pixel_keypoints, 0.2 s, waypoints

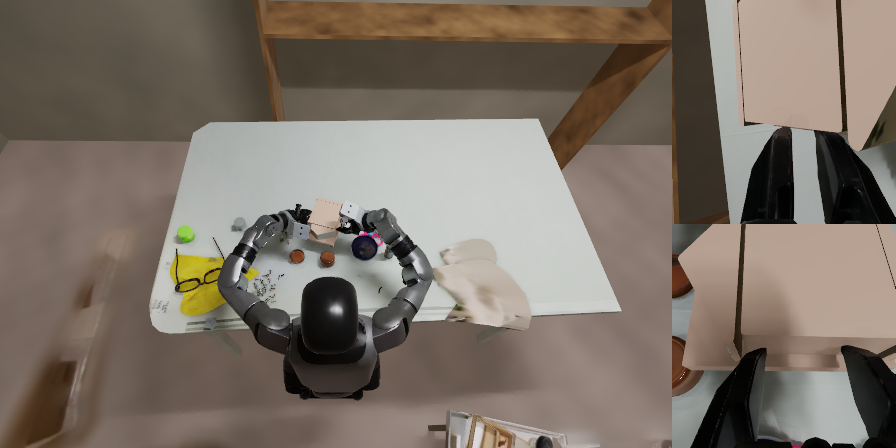R 16 -5 1112, -69 5 72, 32 -87 36, 44. L -87 -31 1128, 66 -20 73, -23 87 44, 12. Camera 1042, 2 -51 -86

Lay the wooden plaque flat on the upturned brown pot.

R531499486499514485504491482 L450502484479496478481487481
